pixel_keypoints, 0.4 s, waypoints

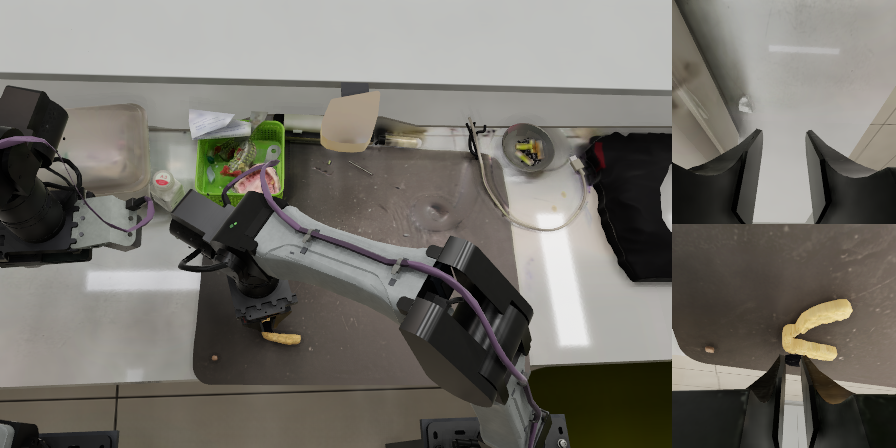R -99 135 814, -9 39 92, 96 -23 19, 13. L -382 31 739, -9 38 92, 8 93 -37, 35. Camera 853, 10 -37 -92

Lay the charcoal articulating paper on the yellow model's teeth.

R426612512419648511437641510 L161480501201564502206509499
